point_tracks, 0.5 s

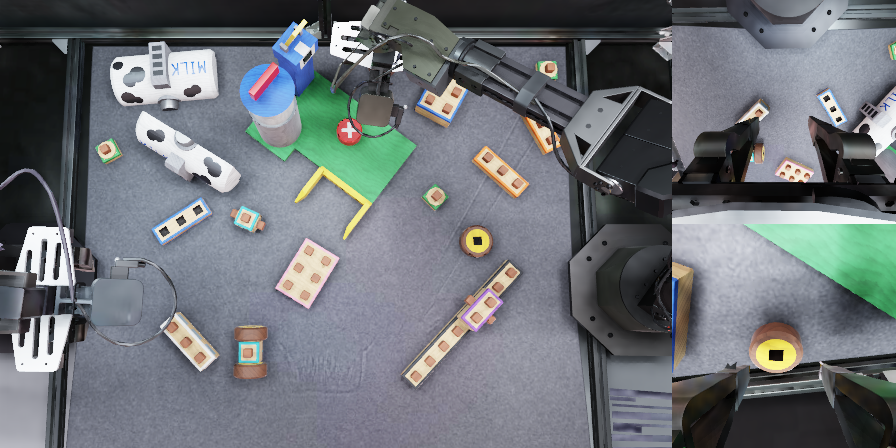R 71 -269 825, 2 -13 99, -99 -14 0, 53. L -314 87 647, 1 12 99, 1 -99 12, 53. Camera 844, 0 -12 -99
0: (385.5, 40.7, 0.706)
1: (402.3, 60.3, 0.825)
2: (357.6, 54.2, 0.825)
10: (30.2, 294.9, 0.528)
11: (89.5, 264.0, 0.651)
12: (85.7, 322.3, 0.643)

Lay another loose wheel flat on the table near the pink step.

0: (390.0, 46.7, 0.730)
1: (407.5, 65.5, 0.848)
2: (363.3, 59.3, 0.849)
10: (30.1, 294.9, 0.528)
11: (89.5, 263.6, 0.651)
12: (85.6, 322.7, 0.643)
